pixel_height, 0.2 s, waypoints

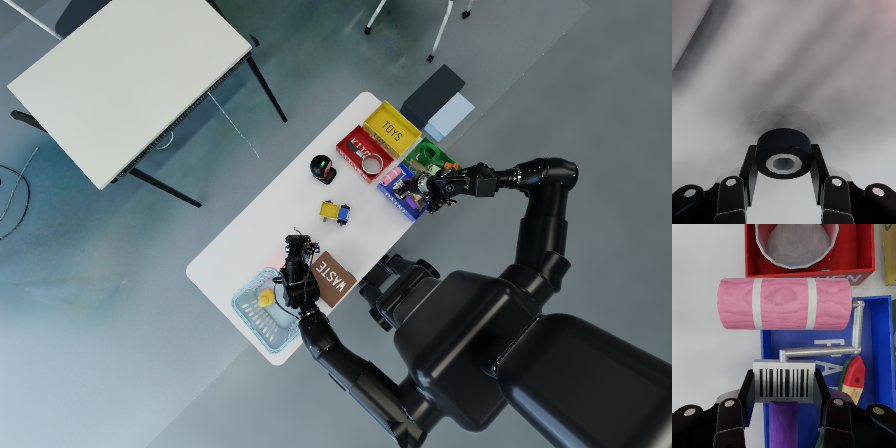R 261 925 238, -29 94 17, 74 11 67, 46. L -136 1017 16, 0 94 34, -100 0 1, 41. Camera 1047, 0 100 10, 100 0 0

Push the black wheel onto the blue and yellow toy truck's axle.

R404187120498500492454 L304243046500500500459
